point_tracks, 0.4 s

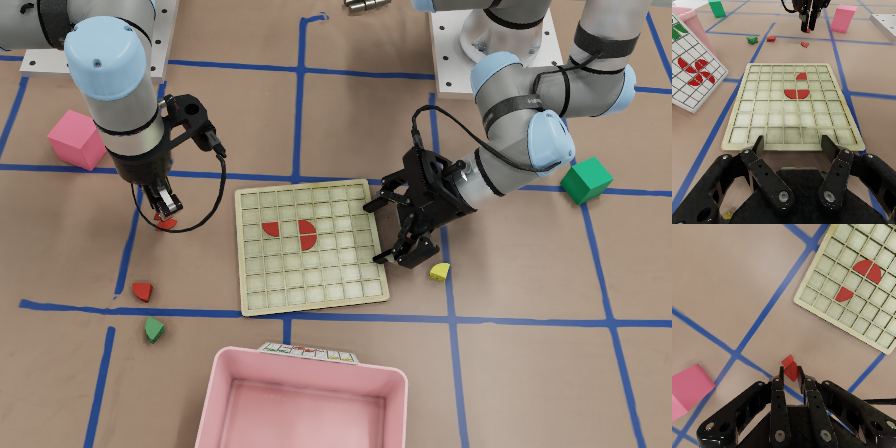R -259 -25 878, -7 49 87, 59 72 -36, 25. L 53 18 926, -75 41 53, -13 -87 48, 89. Camera 817, 7 -50 -87
0: (144.6, 160.2, 0.774)
1: (154.6, 196.9, 0.886)
2: (169.0, 218.3, 0.870)
10: (433.6, 202.8, 0.863)
11: (364.5, 205.9, 0.952)
12: (375.7, 266.7, 0.900)

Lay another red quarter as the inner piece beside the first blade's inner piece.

0: (272.2, 177.9, 0.802)
1: (269.2, 218.0, 0.909)
2: (279.1, 225.5, 0.904)
10: (433.7, 202.9, 0.863)
11: (364.5, 206.0, 0.952)
12: (375.8, 266.8, 0.900)
